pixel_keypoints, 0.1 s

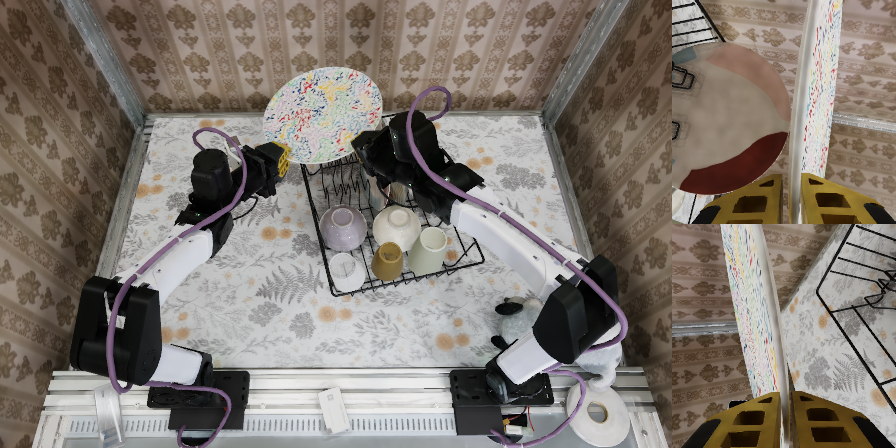R 42 -150 875, -54 -40 74, 40 65 64, 3. L -101 -143 910, 65 -58 49, -2 -66 -75, 4. Camera 992, 0 -49 -87

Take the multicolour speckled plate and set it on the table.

R562410495520375496523385492 L406440501450388504452398499
